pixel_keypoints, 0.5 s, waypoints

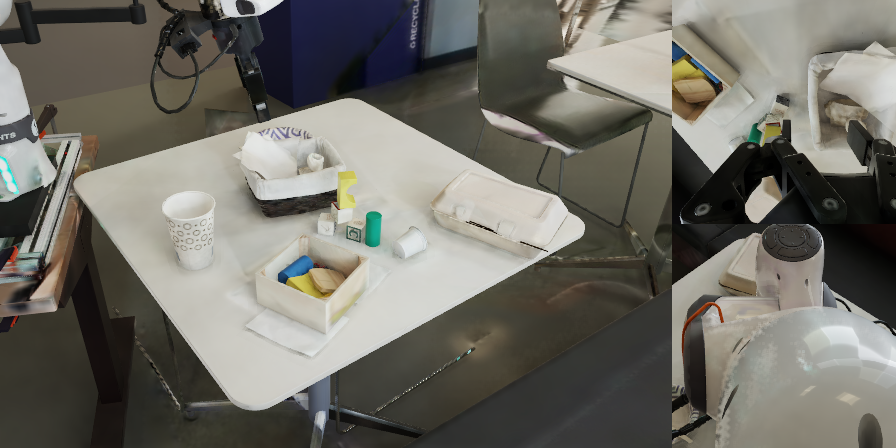R -127 -194 1077, 21 80 56, -25 -51 82, 54. Camera 684, 1 -82 -57

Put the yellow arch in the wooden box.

R475331529513427526506394528
